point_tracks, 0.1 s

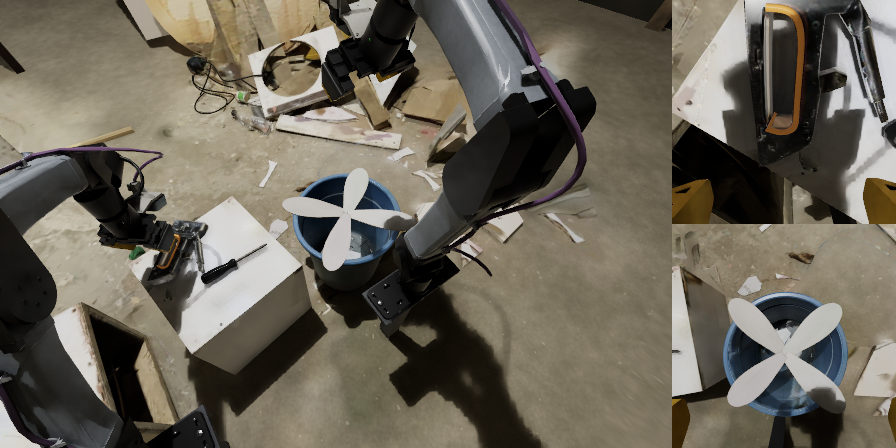R 41 -253 561, -26 17 95, 83 -46 31, 93. L -410 48 680, 2 56 83, 100 6 -6, 69. Camera 697, -1 -55 -84
0: (385.7, 33.2, 0.447)
1: (332.4, 94.1, 0.543)
2: (383.1, 73.7, 0.578)
10: (115.4, 213.6, 0.581)
11: (168.1, 247.2, 0.678)
12: (129.2, 244.6, 0.683)

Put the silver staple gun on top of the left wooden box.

10: (119.9, 224.9, 0.595)
11: (170.8, 255.9, 0.692)
12: (133.0, 253.4, 0.697)
